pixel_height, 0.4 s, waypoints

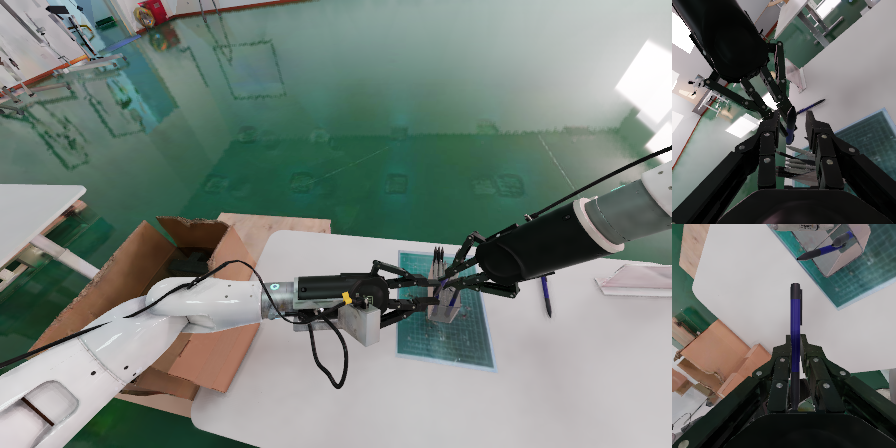R 157 464 239, -52 84 17, 45 44 -78, 10. L 117 440 206, 97 21 9, -9 73 -67, 28. Camera 707, -9 75 65, 99 12 0

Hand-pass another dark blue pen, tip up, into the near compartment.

R447280242500500500490 L434291266500500500472
